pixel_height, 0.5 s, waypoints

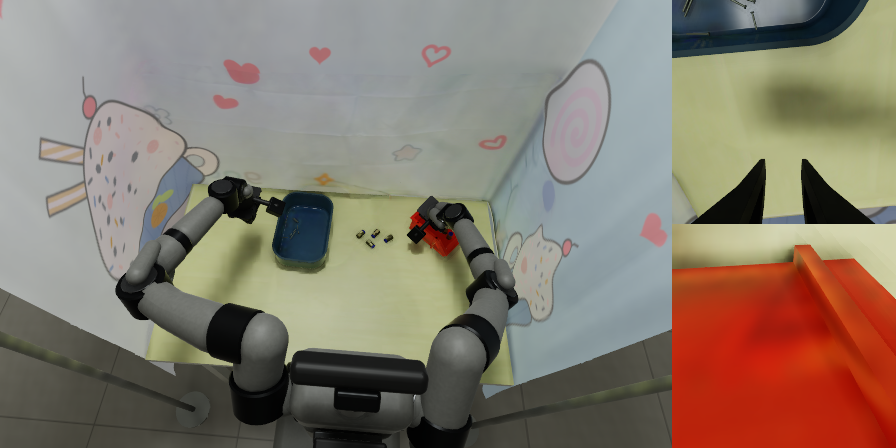R 336 1154 679, 11 91 39, -71 -20 67, 30. L -226 1029 599, 0 100 1, -21 1 -98, 22. Camera 1182, 2 87 49, 100 -2 0

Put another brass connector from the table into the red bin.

R433215076500500500501 L250218153500500501499
